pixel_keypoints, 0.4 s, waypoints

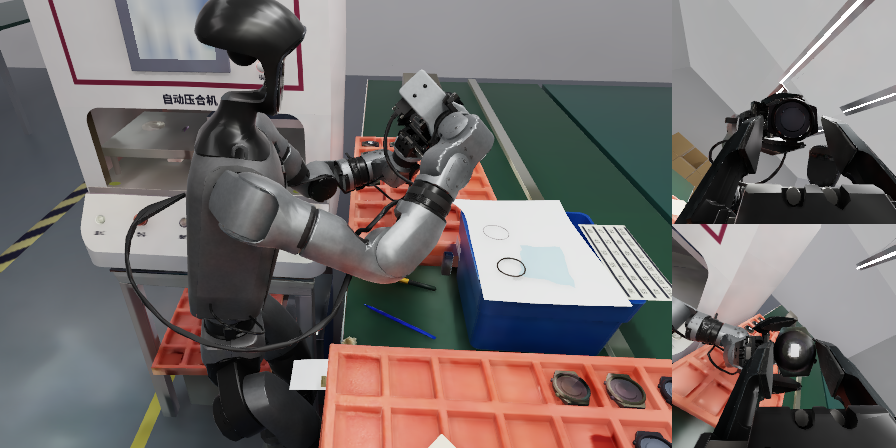R 161 -198 784, -11 -47 88, 71 -65 -26, 44. L 162 -193 793, 22 -48 -85, -59 -76 28, 62. Camera 606, 0 -83 -55

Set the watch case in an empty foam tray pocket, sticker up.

R621364477585348478607317483 L569399504576311505609363503
